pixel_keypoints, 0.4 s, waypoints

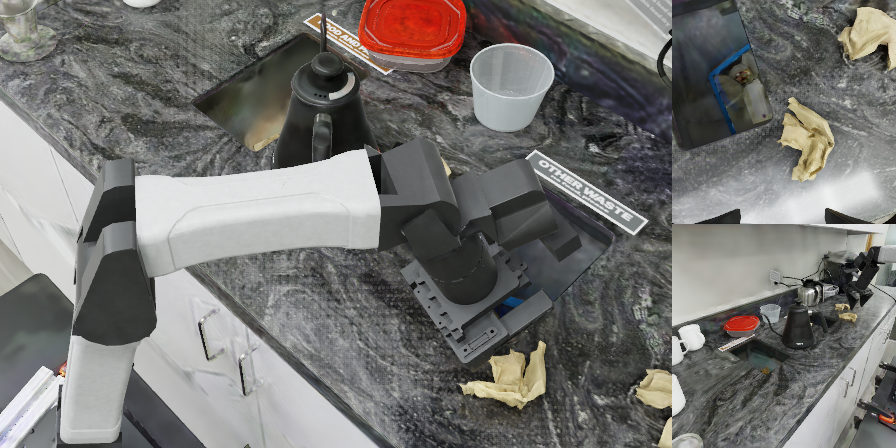R 122 114 858, 39 44 81, 45 68 -58, 74. Camera 841, 0 -63 -78

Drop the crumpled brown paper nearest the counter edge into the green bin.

R582614509585629510633733513
